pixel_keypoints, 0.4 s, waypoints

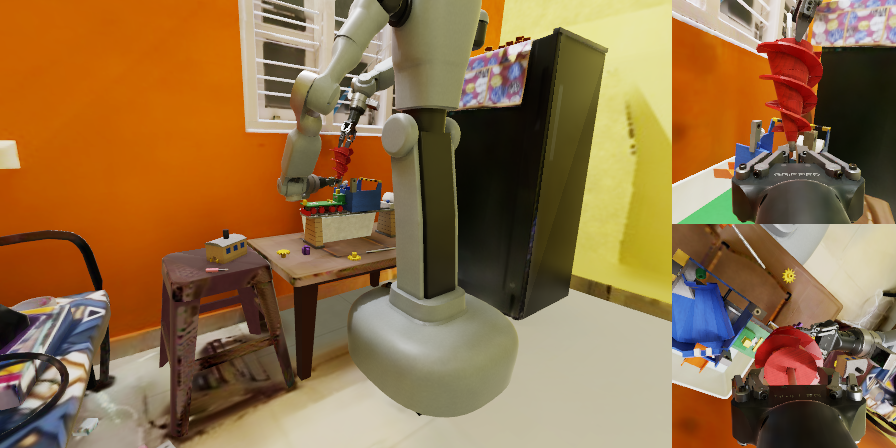R 27 -326 1368, -35 94 -2, -31 -13 -94, 70. L 10 -187 1355, 56 -17 81, 83 4 -56, 10. Camera 450, 1 -97 -25

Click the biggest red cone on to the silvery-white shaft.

R516351500510395505503382496 L486438500504436503501436498
